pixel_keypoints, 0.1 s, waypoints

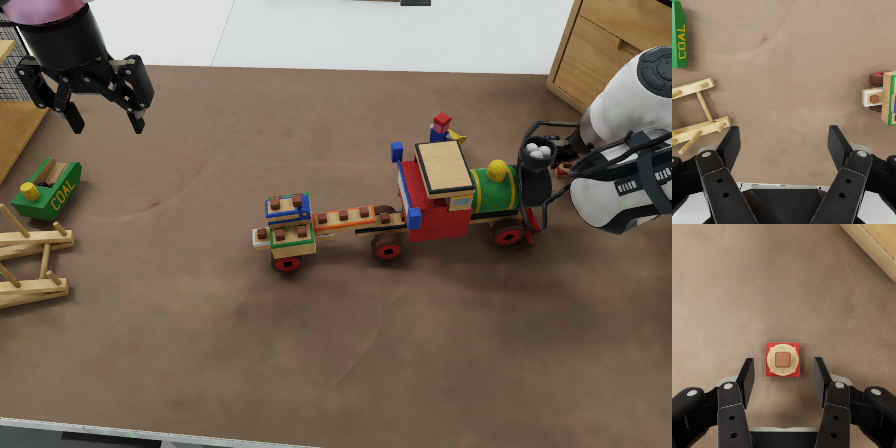R 409 -105 910, 10 19 98, 99 9 -12, 53. L -294 -125 681, 3 61 79, 100 1 -5, 78. Camera 703, -4 -61 -79

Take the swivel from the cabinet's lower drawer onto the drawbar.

R755381518707410517753416516 L236237500310358500241357500
